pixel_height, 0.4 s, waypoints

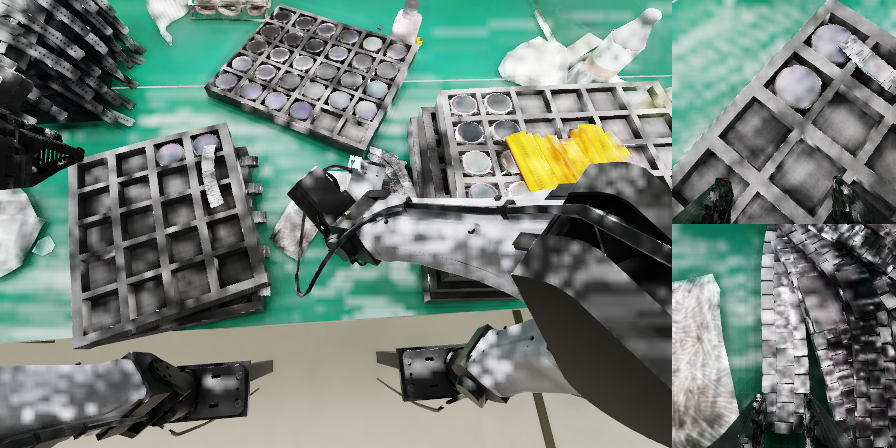R 66 528 263, 22 74 63, 96 -4 -29, 20. L -371 350 257, 36 75 56, 85 -1 -53, 47. Camera 547, 3 92 39, 100 -3 0

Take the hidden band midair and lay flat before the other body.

R345197058471526515495 L062147196
